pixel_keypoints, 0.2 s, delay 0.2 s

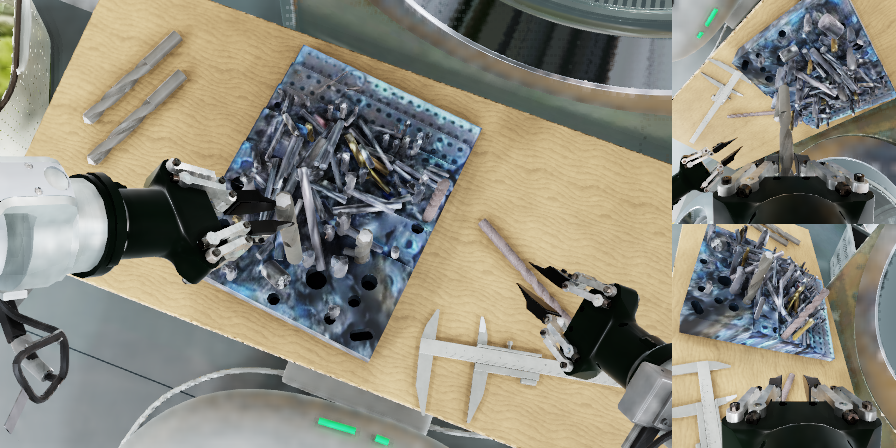R 191 53 844, -40 -41 82, 42 -88 -23, 23. L -47 -7 713, 65 -4 76, -42 -85 31, 16. Camera 1221, 0 -21 -98

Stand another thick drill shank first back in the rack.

R813713525714643518743587524 L410521505513502498519537507
